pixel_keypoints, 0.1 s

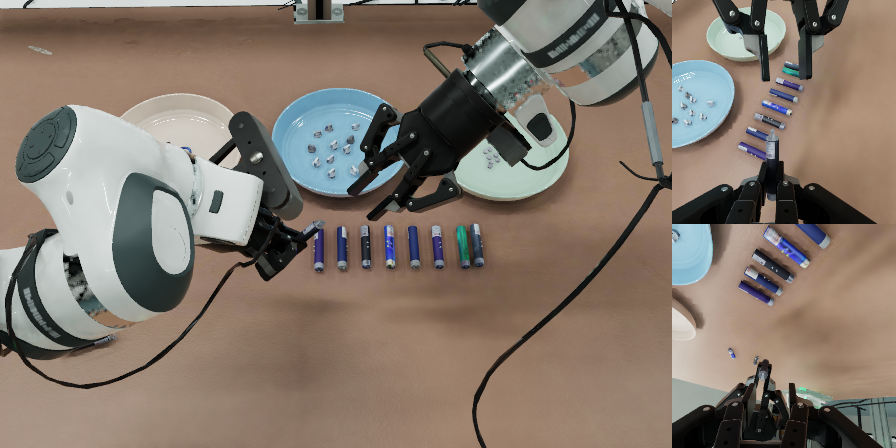R 36 -27 842, -69 65 32, 56 76 -33, 36. L -51 21 870, 52 23 82, 42 77 -48, 12. Camera 854, 1 -55 -83

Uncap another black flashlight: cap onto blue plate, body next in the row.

R588363524497435522524495519 L397484506467530507459511501
